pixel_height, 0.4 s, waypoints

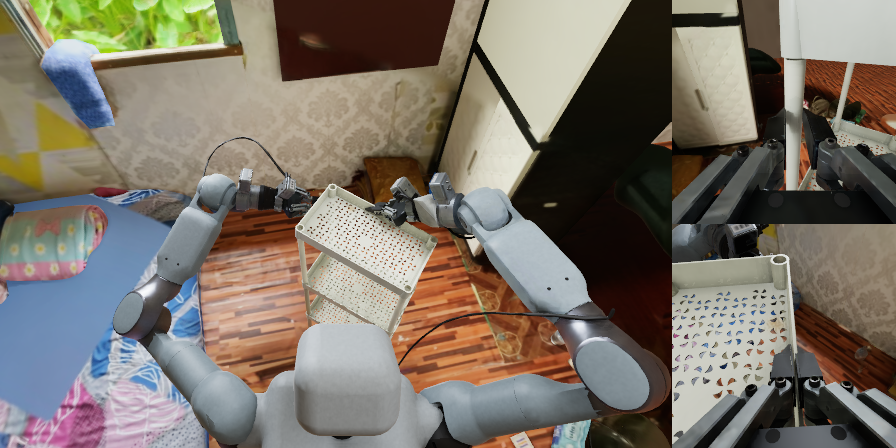R 100 809 576, -73 55 40, 51 4 86, 3. L 0 865 624, 98 17 0, 0 1 -100, 14. Camera 1624, 2 84 55, 100 -2 0

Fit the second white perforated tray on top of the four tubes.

R370209812500500500497 L329206758499500500486
